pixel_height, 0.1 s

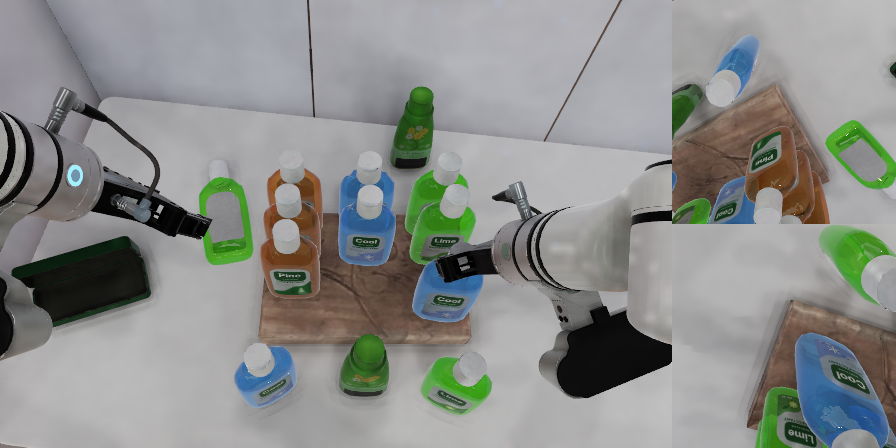R 136 543 252, -14 91 39, -94 0 -34, 29. L -153 447 257, 23 91 36, -86 2 50, 56. Camera 764, 0 88 48, 100 0 0

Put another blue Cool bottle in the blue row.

R446242248501496500471 L173210317500500500501
